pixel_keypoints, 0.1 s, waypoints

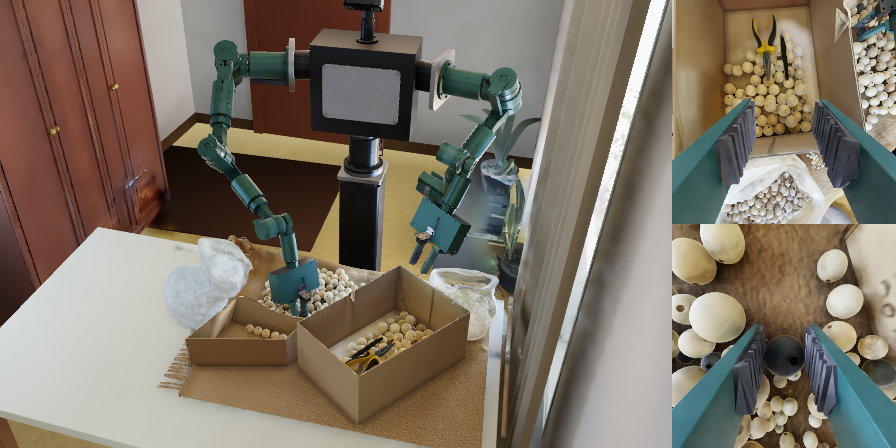R -104 278 1910, 13 95 27, -70 29 -66, 27. L 225 108 1740, -40 87 29, -55 -48 69, 40. Camera 1335, 0 -83 -56

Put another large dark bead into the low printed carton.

R459578493468633489462637498 L603503501577554500589569503
